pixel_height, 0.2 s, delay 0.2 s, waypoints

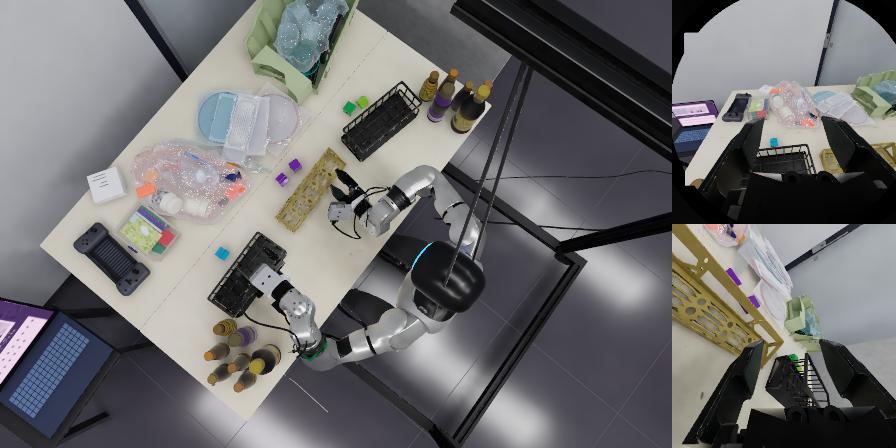R -7 1286 327, -64 22 74, 21 -87 44, 62. L -204 1109 95, -71 27 65, 67 -2 74, 66. Camera 1410, 0 99 16, 100 0 0

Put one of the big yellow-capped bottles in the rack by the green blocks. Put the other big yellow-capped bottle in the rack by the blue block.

R342169164494506521502 L241283329508497526501
